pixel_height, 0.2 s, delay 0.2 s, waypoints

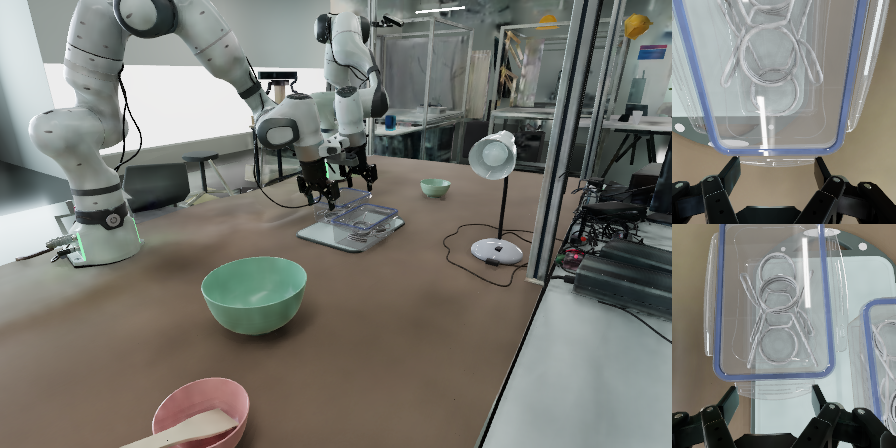R -47 388 1177, 15 96 22, 82 0 -58, 79. L 85 382 1363, 14 97 21, -81 -1 58, 79. Camera 465, 0 36 93, 100 1 0

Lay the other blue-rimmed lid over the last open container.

R322207077500500499509 L360189083500500500509
